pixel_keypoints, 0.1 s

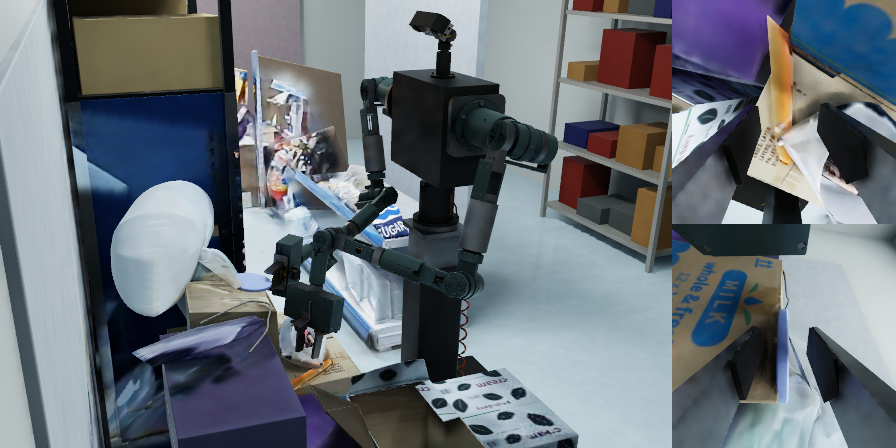R -170 142 1822, -34 26 -90, 11 -94 -31, 36. L -71 313 1772, -13 97 19, -77 -22 60, 45. Camera 977, 0 -94 -34

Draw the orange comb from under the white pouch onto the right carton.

R454559503434593503436567504 L478619500461679501483694499
